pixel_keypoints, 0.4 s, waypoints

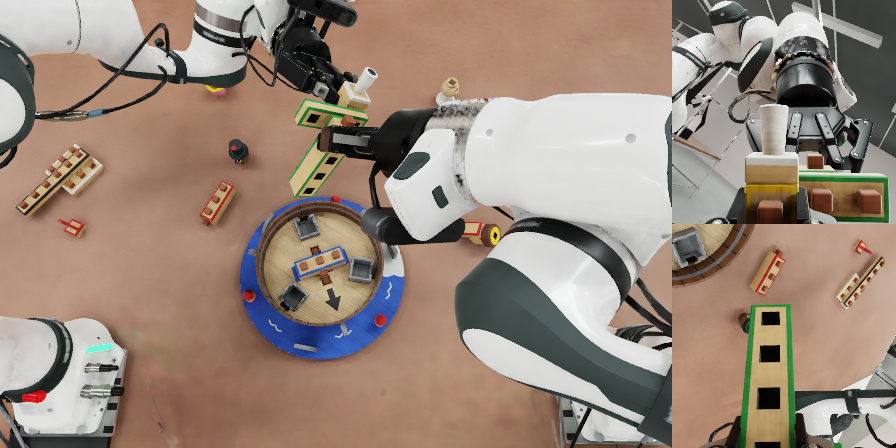R 0 -104 499, -60 -20 78, -80 1 -61, 32. L 9 -169 541, 42 70 -58, -80 0 -59, 31. Camera 849, 0 -32 -95

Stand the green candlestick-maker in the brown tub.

R568374509507370488494367528 L475268491503328507515331474
